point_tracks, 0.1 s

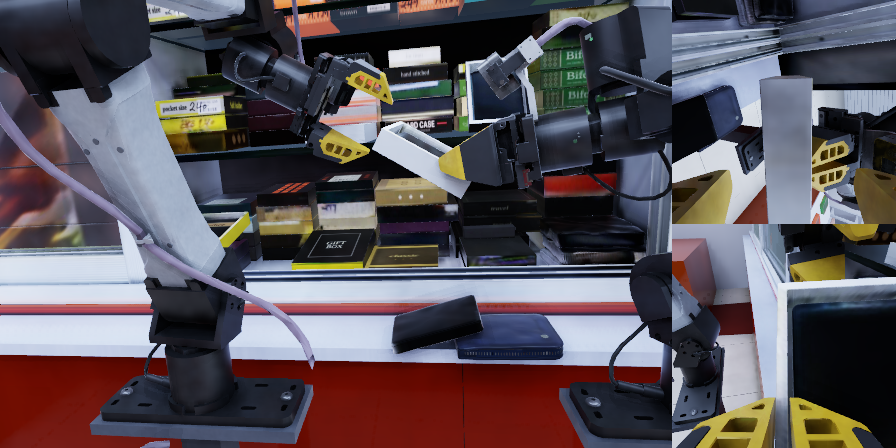R 125 -68 513, -90 13 41, 37 -25 89, 6. L 44 -123 583, 90 44 1, 41 -82 -41, 62. Camera 257, -8 -97 -21
0: (574.1, 137.8, 0.463)
1: (449.5, 162.6, 0.501)
2: (453.2, 159.4, 0.524)
10: (284.1, 80.5, 0.581)
11: (386.6, 92.9, 0.566)
12: (357.4, 153.0, 0.600)

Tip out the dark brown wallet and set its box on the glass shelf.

0: (574.1, 137.8, 0.463)
1: (449.6, 162.5, 0.502)
2: (453.1, 159.5, 0.523)
10: (292.5, 86.5, 0.582)
11: (394.9, 100.5, 0.571)
12: (364.8, 159.2, 0.603)
